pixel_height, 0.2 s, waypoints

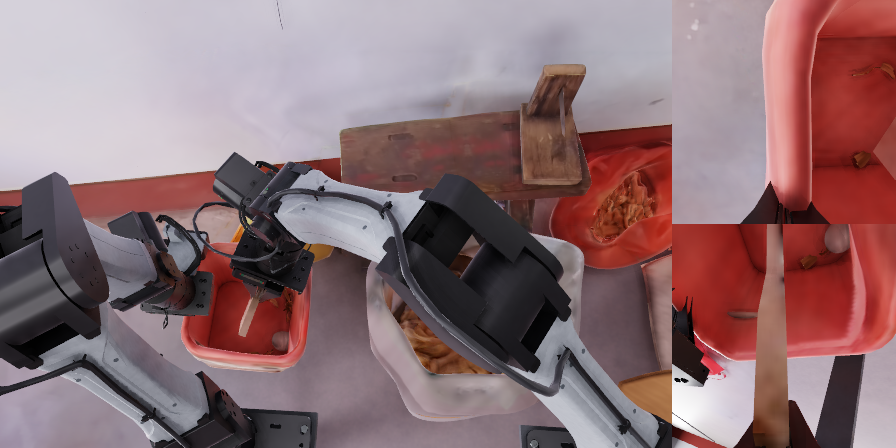R -205 716 210, -45 85 -27, 88 37 -30, 7. L -348 814 233, -14 98 16, 99 16 -7, 2. Camera 1135, -12 91 39, 99 13 0

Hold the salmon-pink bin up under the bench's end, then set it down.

R257297381494497502493 L191298321500500500498
